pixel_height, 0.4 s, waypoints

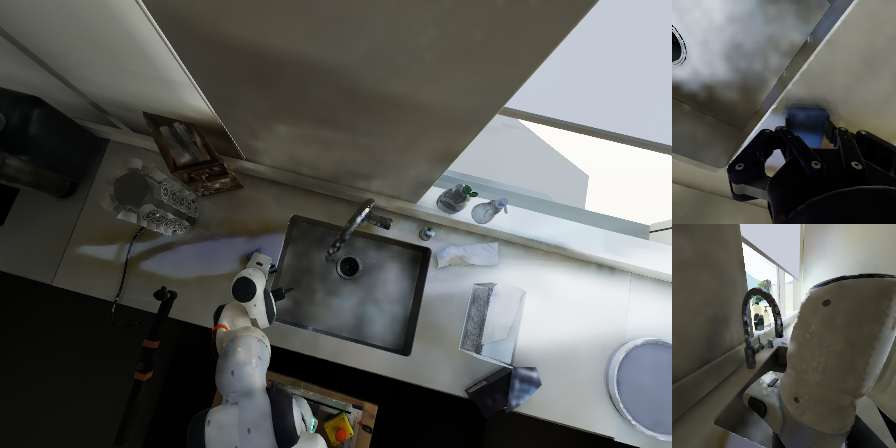R -280 1336 81, -8 98 20, -93 -1 -36, 51. Camera 1356, 0 98 19, 100 0 0

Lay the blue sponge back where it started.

R261271019501501499533
